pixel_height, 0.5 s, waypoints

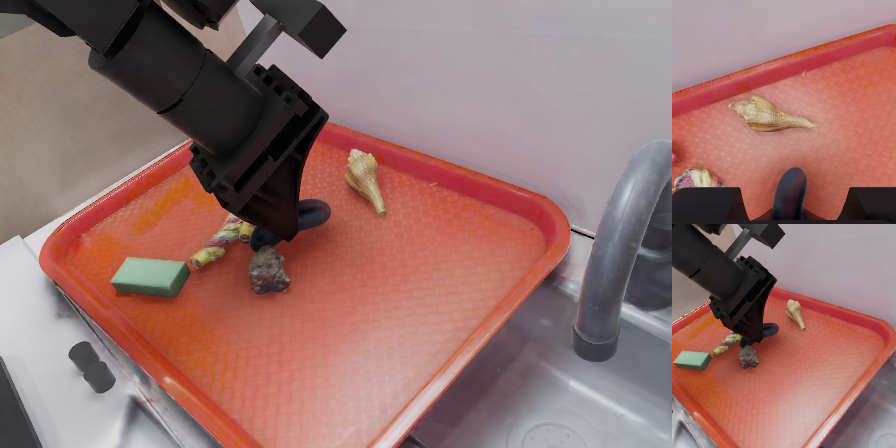R -114 311 394, 43 87 23, 45 1 -89, 22. Camera 341, -13 63 77, 98 20 0

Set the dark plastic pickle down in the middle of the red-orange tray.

R278230024499501500489
